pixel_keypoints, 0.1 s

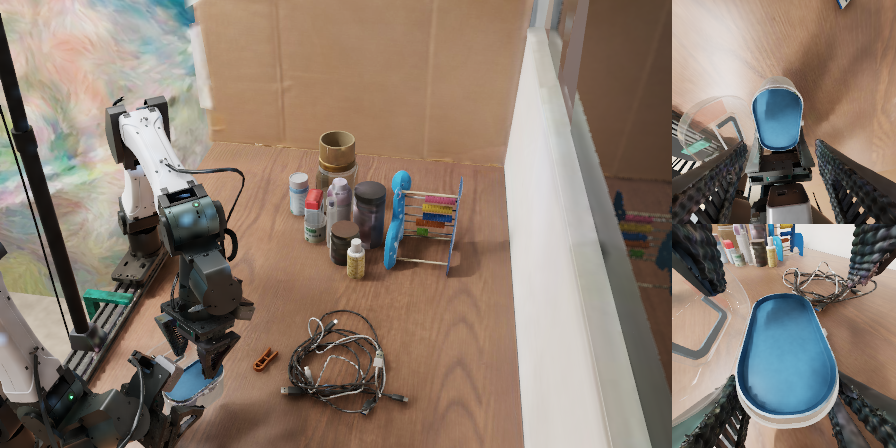R -245 287 1054, 56 -4 82, 77 39 -51, 56. L -220 211 1029, -12 91 40, 75 34 -56, 67. Camera 914, 0 -81 -59

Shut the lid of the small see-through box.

R286799500335750498362782503 L363602500377719501344683499
